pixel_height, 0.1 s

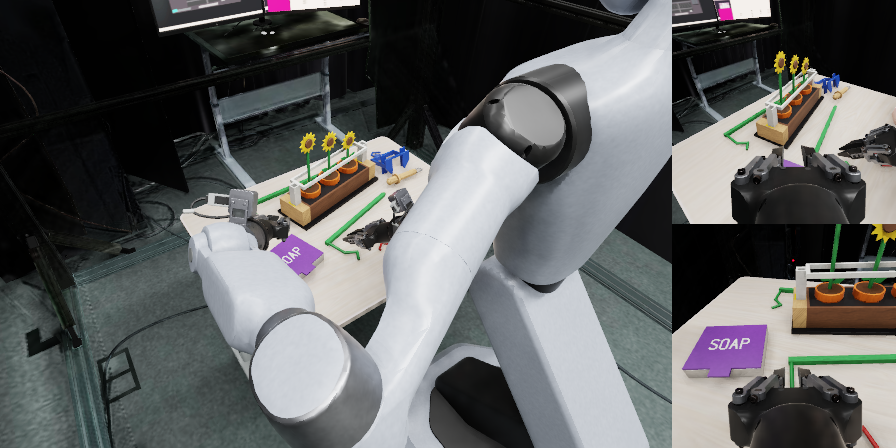R 21 758 779, -64 59 49, 62 2 78, 18. L -125 612 689, 19 51 84, 98 0 -22, 24. Camera 825, -1 67 74, 100 1 0

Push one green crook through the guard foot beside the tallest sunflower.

R348241058501500500500 L282220212500500500501
